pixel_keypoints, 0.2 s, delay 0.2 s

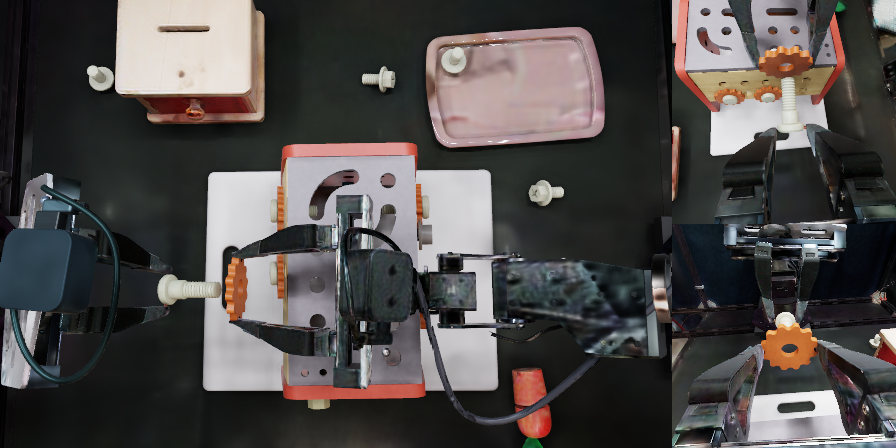R -76 55 466, -99 0 16, 1 -99 12, 49. L -153 55 474, 71 16 69, -3 98 -20, 24. Camera 698, -1 -12 -99

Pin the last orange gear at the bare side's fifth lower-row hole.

R552600501409621505410573495 L178573496333611502335576491
